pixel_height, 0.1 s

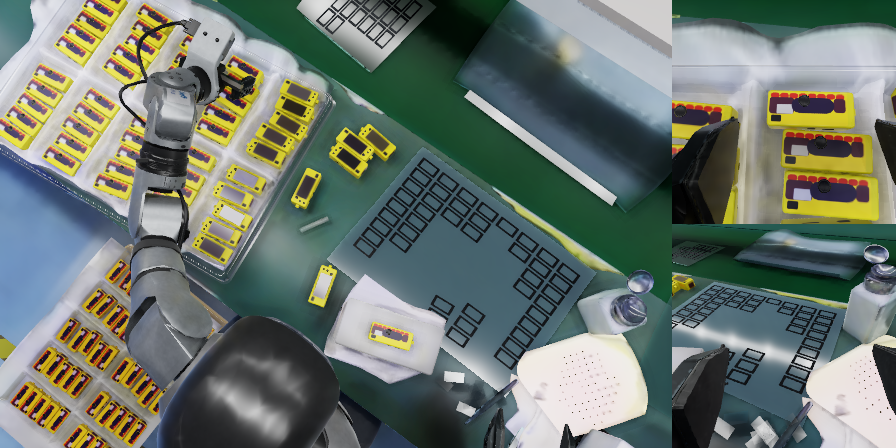R 248 781 -116, 21 27 94, 97 4 -23, 80. L -167 883 411, 33 75 57, 87 -1 -49, 74. Camera 937, 0 98 18, 100 0 0

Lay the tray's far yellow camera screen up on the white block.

L238069042499502501498
